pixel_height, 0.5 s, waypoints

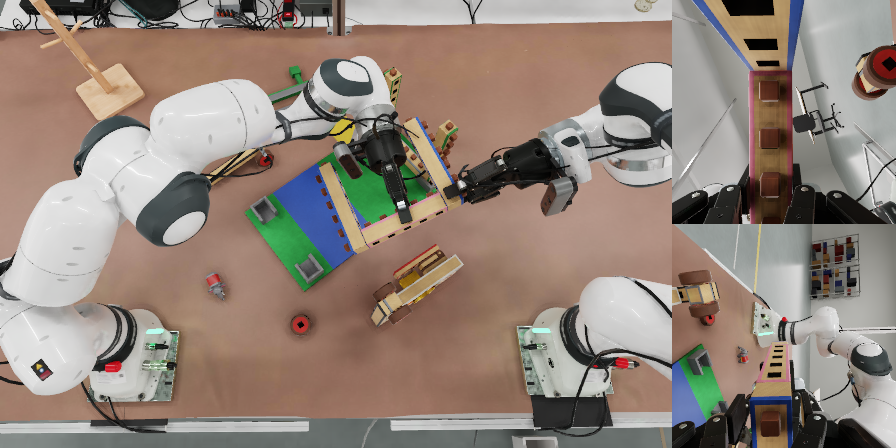R 203 674 306, -91 28 -31, -27 -96 -7, 51. L 124 699 274, 24 4 -97, 27 96 10, 32. Camera 1036, -1 94 35, 100 1 0

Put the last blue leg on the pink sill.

R487176383503501498501 L406219337500500500468
